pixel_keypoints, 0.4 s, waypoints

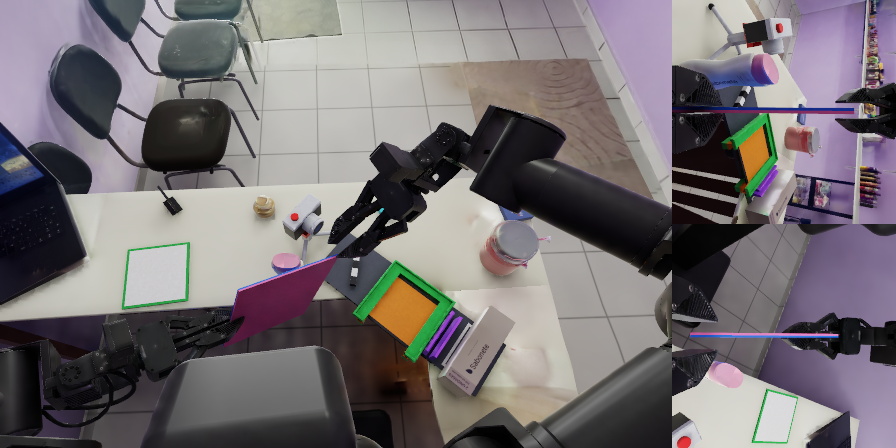R 9 39 696, -67 62 40, -48 -78 39, 25. L -182 174 730, 82 -25 51, 48 78 -39, 5. Camera 919, 0 -45 -89

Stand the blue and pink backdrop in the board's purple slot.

R518520569478592564469566560 L332683500402650501399636499
